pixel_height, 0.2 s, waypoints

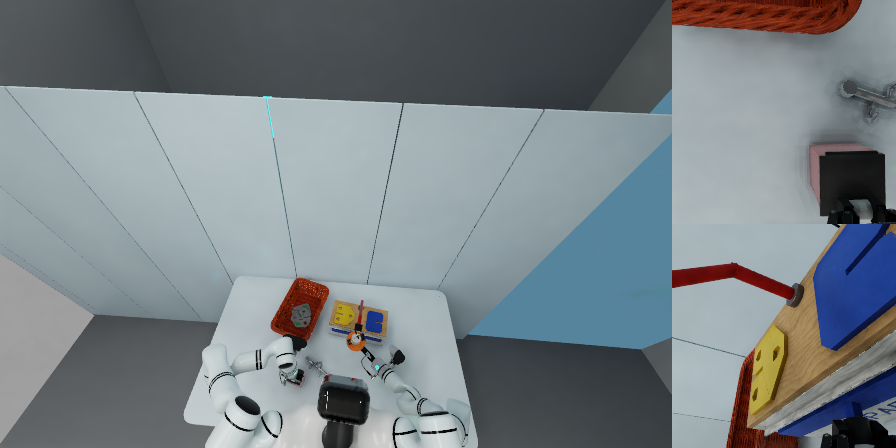R 114 1256 436, -55 34 76, 42 90 -9, 22. L -155 1256 280, 0 100 0, 96 0 -27, 18. Camera 1340, 1 73 68, 100 -2 0

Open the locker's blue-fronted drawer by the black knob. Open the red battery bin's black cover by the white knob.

R354351083500499500478 L295374106501499499497
